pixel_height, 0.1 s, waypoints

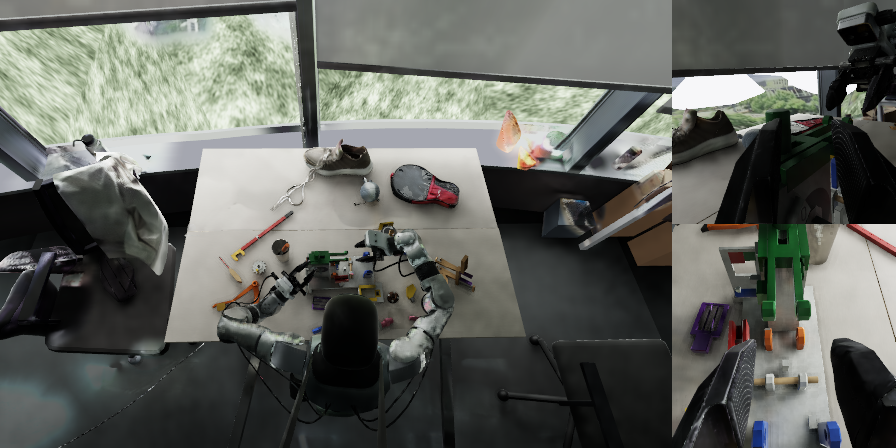R 94 995 411, -85 53 -2, -2 -1 100, 41. L -54 984 360, 71 -33 62, 68 11 -72, 27. Camera 1154, 2 89 46, 100 -2 0

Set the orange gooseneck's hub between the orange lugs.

R366252169503504500499 L313272170506508506501
